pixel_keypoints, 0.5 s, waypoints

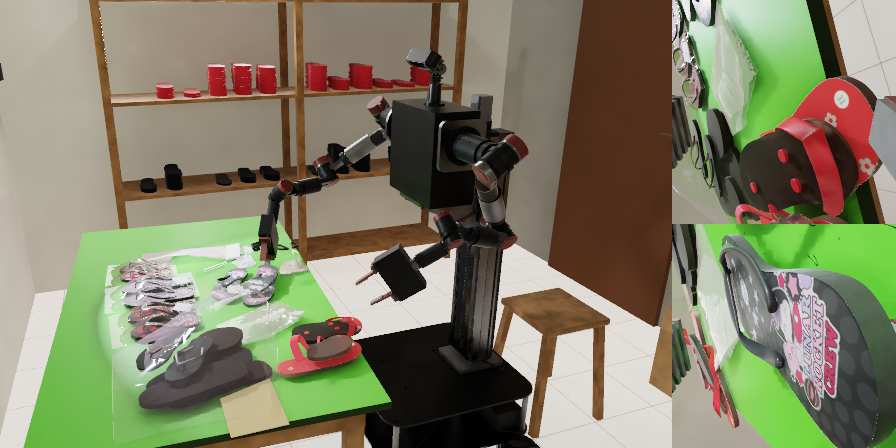R -242 134 1999, -6 79 -61, 5 61 79, 69. L 90 195 1712, -80 50 32, 57 80 18, 68. Camera 868, 0 -94 -34

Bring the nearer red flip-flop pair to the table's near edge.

R435516510428546509432570513 L565571500540620500521582500
